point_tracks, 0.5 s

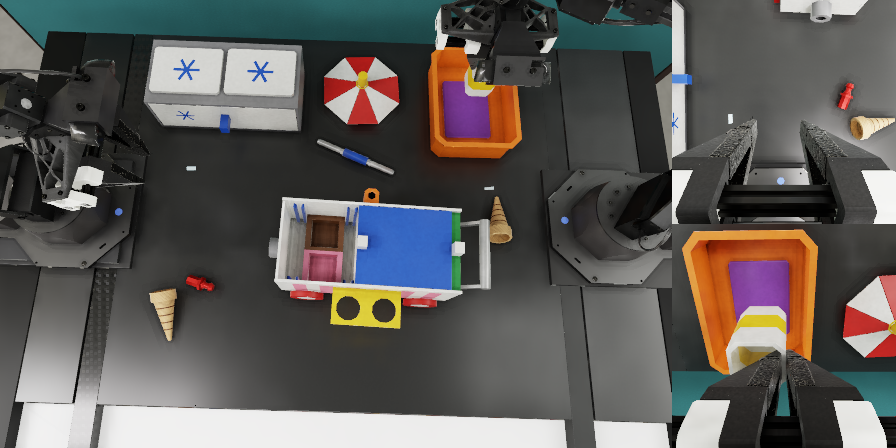R 209 -239 693, -1 26 97, -100 -3 -1, 3. L -252 -75 595, 49 24 84, -4 96 -26, 33. Camera 791, 1 -26 -97
0: (506.6, 5.6, 0.577)
1: (484.5, 63.1, 0.693)
2: (469.3, 62.6, 0.693)
10: (42.9, 125.9, 0.495)
11: (135.5, 184.7, 0.589)
12: (141.5, 146.2, 0.602)

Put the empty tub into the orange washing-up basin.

0: (510.1, 7.4, 0.608)
1: (488.6, 62.2, 0.724)
2: (475.7, 61.8, 0.724)
10: (42.8, 125.9, 0.495)
11: (135.5, 184.9, 0.588)
12: (141.6, 146.0, 0.602)
